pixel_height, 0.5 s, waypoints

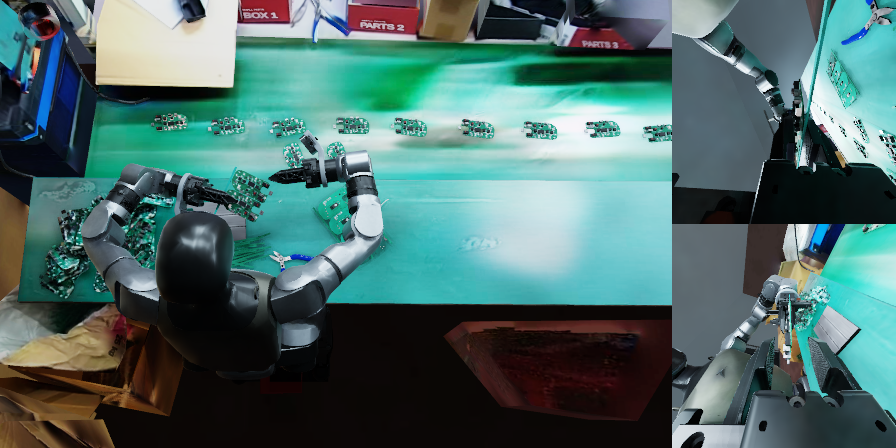R -129 1186 474, -99 10 -11, 6 94 34, 36. L -222 1208 430, 97 -1 -26, 10 93 35, 7. Camera 1360, 0 95 30, 100 0 0

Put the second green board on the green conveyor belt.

R264178175500501500499 L232202153501500500493
